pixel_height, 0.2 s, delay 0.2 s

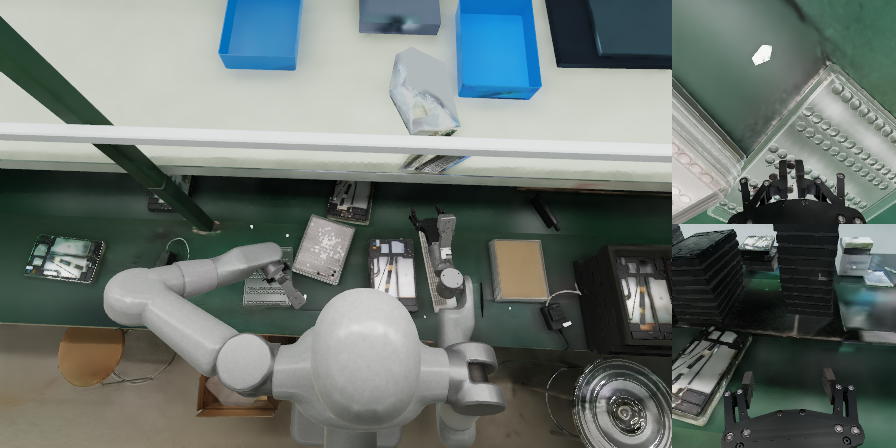R 277 1084 388, -11 29 95, 99 -1 12, 71. L -204 1263 212, -1 100 0, -76 -1 -65, 8. Camera 1282, -1 95 30, 100 1 0

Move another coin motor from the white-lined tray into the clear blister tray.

L280276015500501499515
